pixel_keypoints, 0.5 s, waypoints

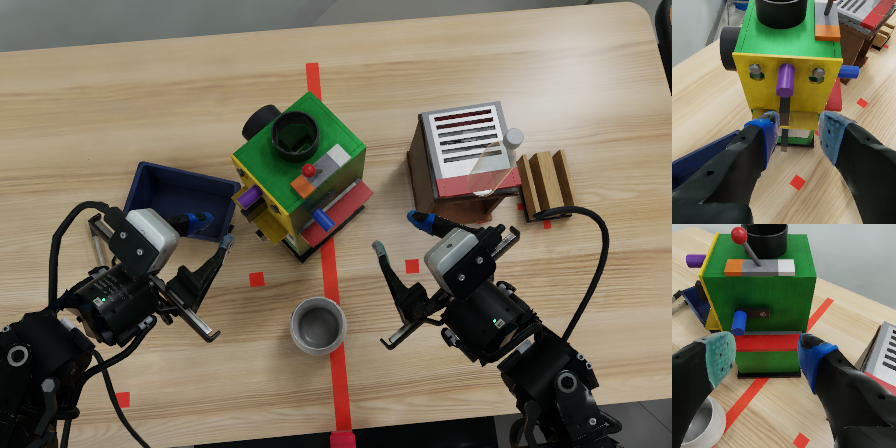R 60 8 596, -61 -63 49, 76 -63 14, 39. L -122 7 603, 61 -53 59, 74 65 -18, 27. Camera 813, 0 -26 -96

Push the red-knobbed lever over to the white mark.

R599579485491487475532434477 L286565505399500511373457511
